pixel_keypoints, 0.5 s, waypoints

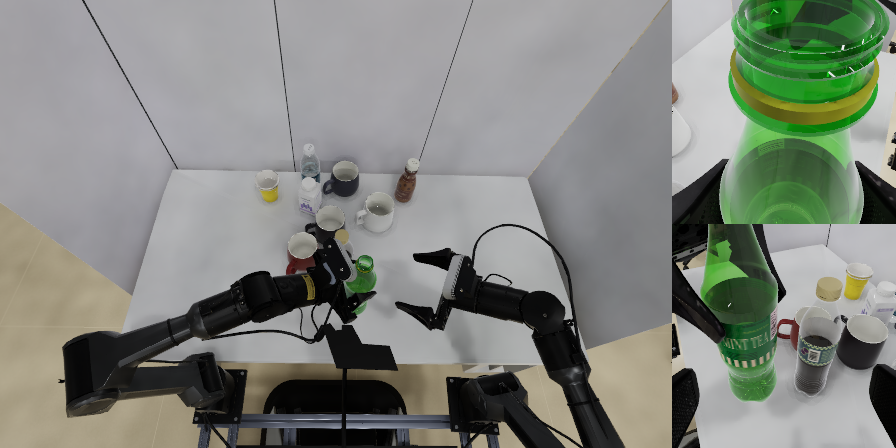R 144 109 673, -84 -14 52, 41 -79 45, 99. L 49 109 687, 76 -2 65, 40 80 -45, 61. Camera 921, 3 -51 -86

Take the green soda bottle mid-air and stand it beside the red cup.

R656620490577620511608547507 L476596498529596512520570485
